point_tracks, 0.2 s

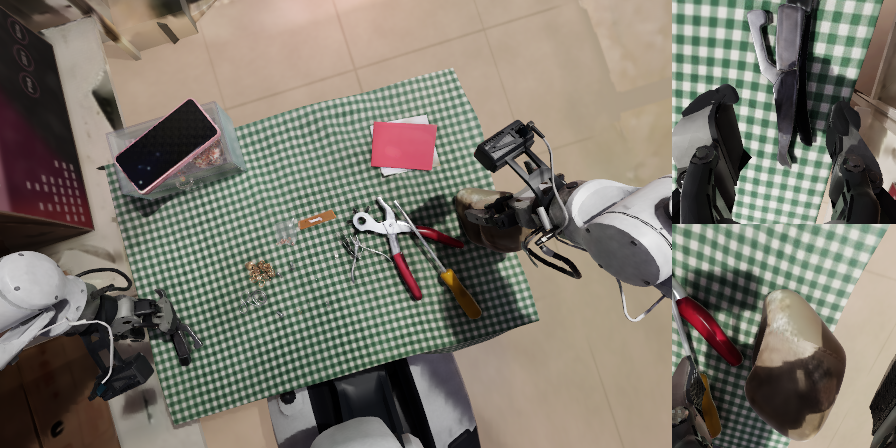R 265 -50 570, -21 -23 95, 83 -56 4, 117. L -324 184 621, 28 42 86, -89 46 7, 55. Camera 683, -1 -3 -100
0: (555.0, 207.0, 0.456)
1: (462.5, 216.7, 0.567)
2: (529.5, 170.6, 0.573)
10: (97.7, 313.0, 0.517)
11: (138.5, 335.0, 0.623)
12: (173.9, 316.9, 0.618)

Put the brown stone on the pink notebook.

0: (558.7, 213.4, 0.454)
1: (465.9, 221.3, 0.567)
2: (535.9, 178.1, 0.572)
10: (97.7, 313.2, 0.517)
11: (138.7, 335.0, 0.623)
12: (173.9, 317.0, 0.618)
